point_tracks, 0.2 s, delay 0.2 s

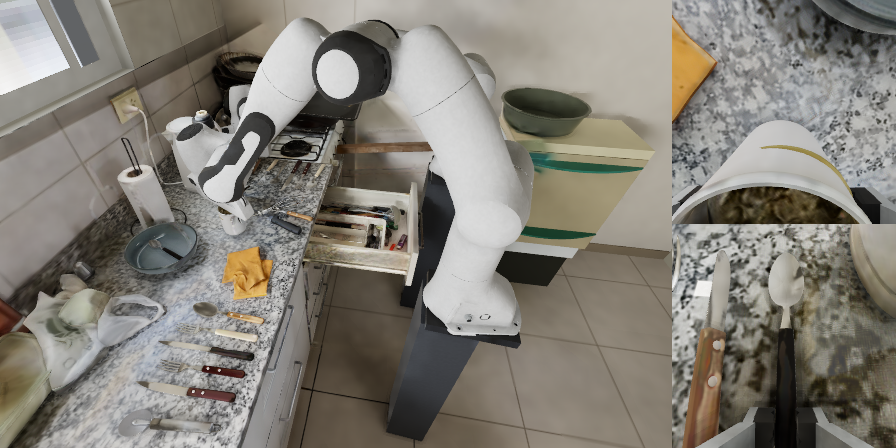R -352 -238 1291, -4 90 44, -99 -11 12, 12. L -308 -32 972, 11 64 76, -80 -39 45, 75. Camera 694, 0 -75 -67
0: (244.0, 132.3, 1.237)
1: (250.4, 163.8, 1.289)
2: (242.6, 163.1, 1.292)
10: (216.4, 183.4, 0.880)
11: (221.5, 207.3, 0.993)
12: (242.8, 219.5, 0.951)

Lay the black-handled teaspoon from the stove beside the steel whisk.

0: (244.1, 132.3, 1.238)
1: (249.9, 163.7, 1.289)
2: (243.2, 163.1, 1.292)
10: (216.7, 181.7, 0.876)
11: (222.3, 206.4, 0.987)
12: (243.0, 217.8, 0.946)
